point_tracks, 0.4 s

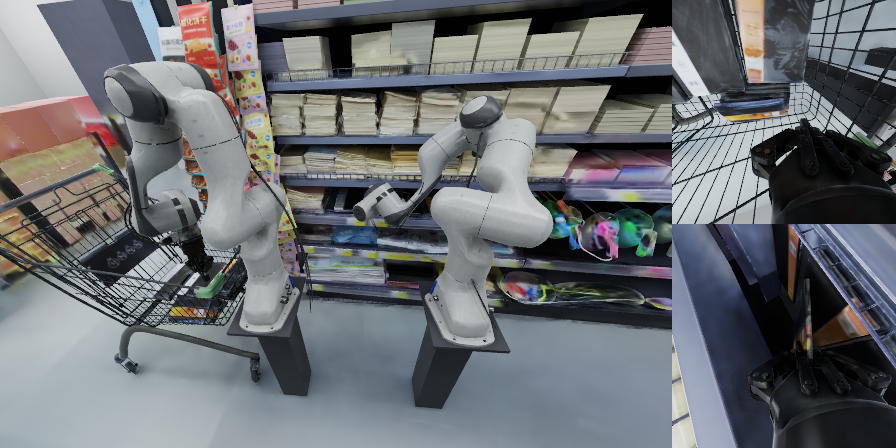R 306 -139 1204, 63 -29 72, -39 68 62, 9. L -502 210 938, 24 94 24, 91 -14 -38, 1. Camera 689, -6 -81 -58
0: (386.0, 201.3, 1.117)
1: (399.2, 193.8, 1.195)
2: (396.0, 198.1, 1.213)
10: (194.4, 249.9, 0.909)
11: (208.2, 278.0, 0.934)
12: (204.4, 278.3, 0.942)

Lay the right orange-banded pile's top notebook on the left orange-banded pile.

0: (388.0, 201.4, 1.116)
1: (400.6, 194.5, 1.197)
2: (398.3, 197.5, 1.209)
10: (194.3, 249.8, 0.909)
11: (208.2, 278.0, 0.934)
12: (204.3, 278.3, 0.942)
